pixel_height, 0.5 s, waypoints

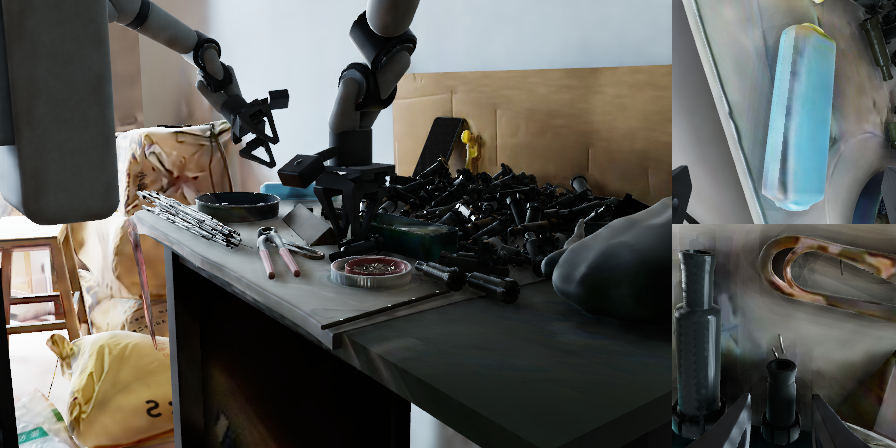R 20 185 841, 1 100 0, -73 1 69, 28. L -127 122 1300, 64 67 -38, 15 -59 -79, 89. Camera 210, 0 20 98, 100 0 0

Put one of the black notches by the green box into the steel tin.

R350240015499499501501 L272151088501501499500
